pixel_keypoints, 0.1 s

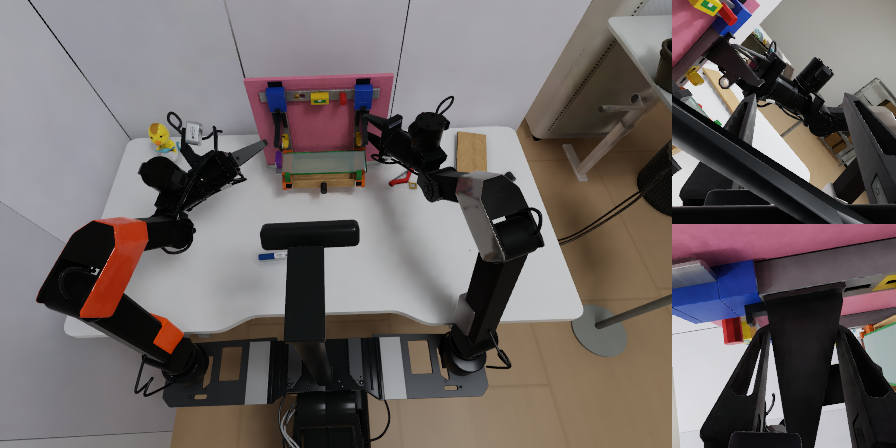R 70 -233 820, -68 -57 46, 0 63 77, 40. L -147 -156 683, 83 -55 7, 19 17 -97, 55. Camera 806, -1 -49 -87

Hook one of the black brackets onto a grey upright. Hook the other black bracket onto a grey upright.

R570388497532332490530373504 L374431500426380495426383504
